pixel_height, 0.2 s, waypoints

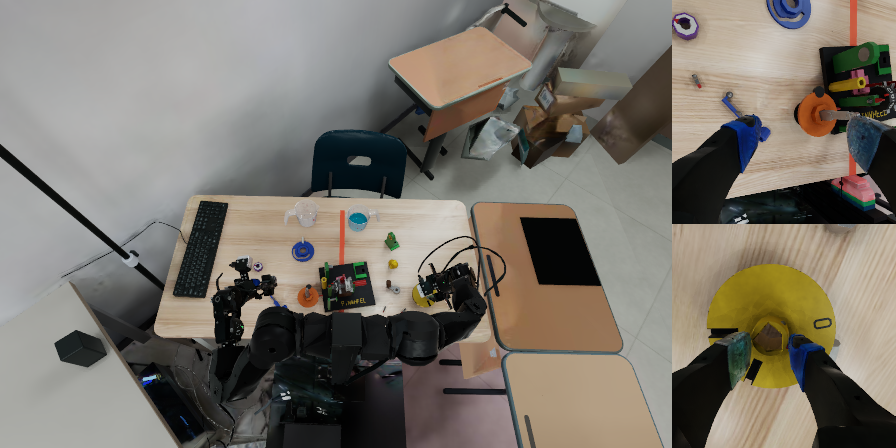R 350 1213 414, -32 95 1, -31 -11 94, 24. L -201 1057 399, 36 75 56, 91 -41 -3, 55. Camera 1268, 2 87 50, 100 -2 0

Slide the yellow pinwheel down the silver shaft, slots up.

R424287065502501501476 L267281212499500498501
